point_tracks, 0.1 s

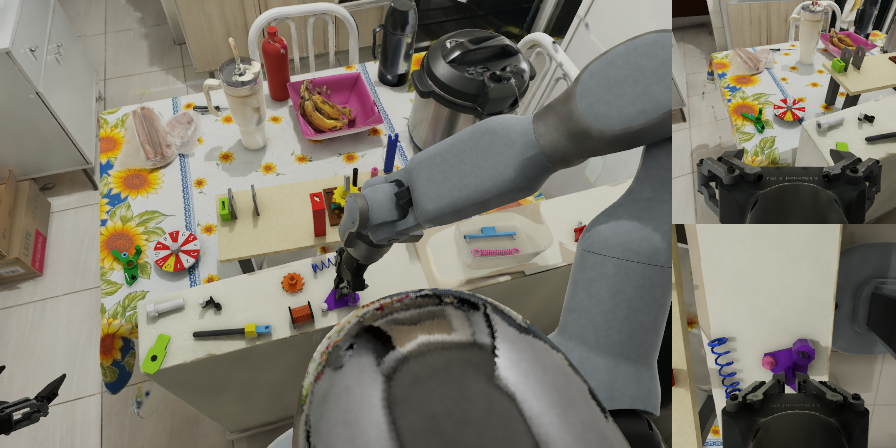R 5 141 904, -24 57 79, 25 82 -52, 13. L -478 232 708, 11 -35 93, 99 10 -8, 102. Camera 1019, 0 -53 -85
0: (354.2, 264.0, 0.810)
1: (336.3, 286.4, 0.913)
2: (340.3, 300.9, 0.896)
10: (-31.5, 427.9, 0.597)
11: (71.1, 374.6, 0.703)
12: (-0.5, 364.9, 0.713)

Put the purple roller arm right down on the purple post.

0: (354.1, 263.8, 0.810)
1: (337.0, 288.6, 0.910)
2: (339.5, 297.5, 0.900)
